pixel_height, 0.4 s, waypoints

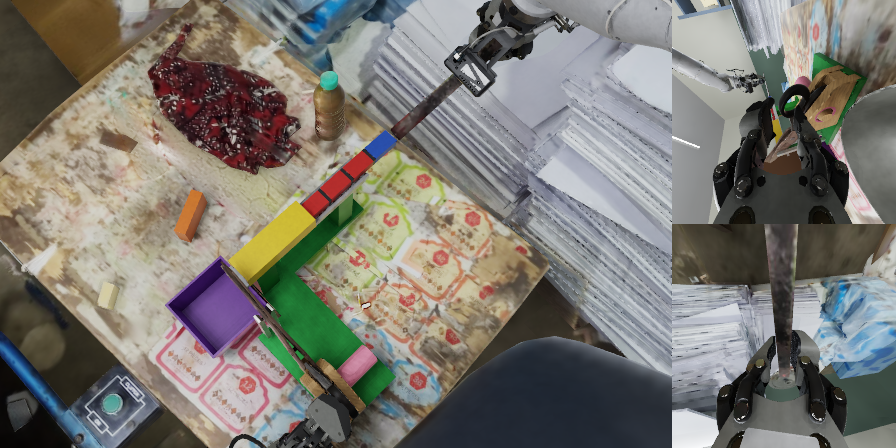R 233 860 574, -13 98 13, -68 -18 71, 20. L -4 895 46, 65 25 72, -27 96 -8, 24. Camera 998, 0 95 32, 100 0 0

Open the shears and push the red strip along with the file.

R475061138496500496480 L346400101501500499491
